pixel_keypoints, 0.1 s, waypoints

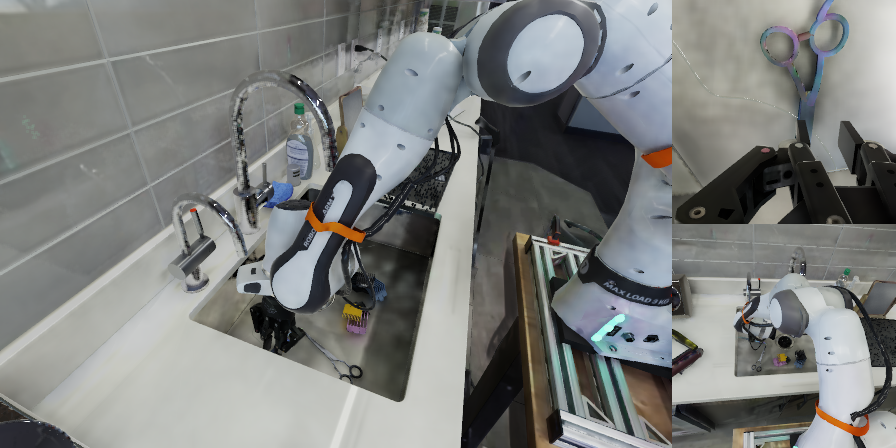R -139 275 711, -20 90 39, 82 37 -43, 28. Camera 688, 5 -80 -60

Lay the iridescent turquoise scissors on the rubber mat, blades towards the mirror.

R440632517425687516440705515
